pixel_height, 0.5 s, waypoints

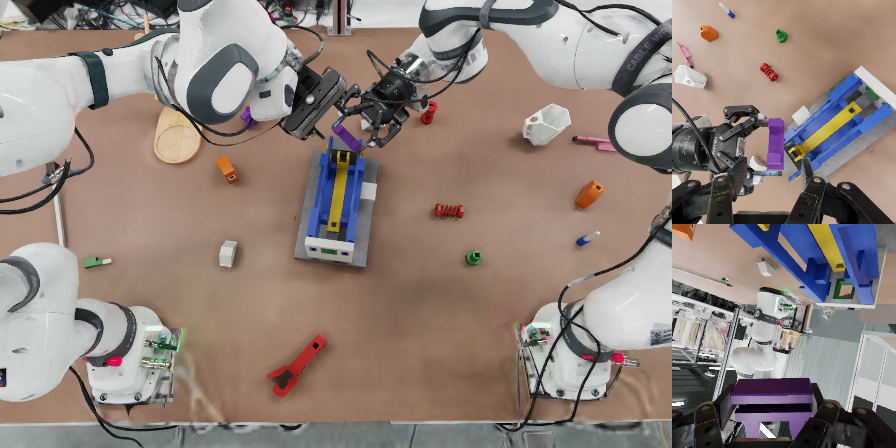R 22 749 469, -69 16 -71, 72 25 -64, 70. L -14 673 458, 46 89 6, -68 39 -62, 55. Camera 1039, 0 94 34, 100 0 0

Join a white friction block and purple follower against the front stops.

R348139290500500500460 L338128337502499500501
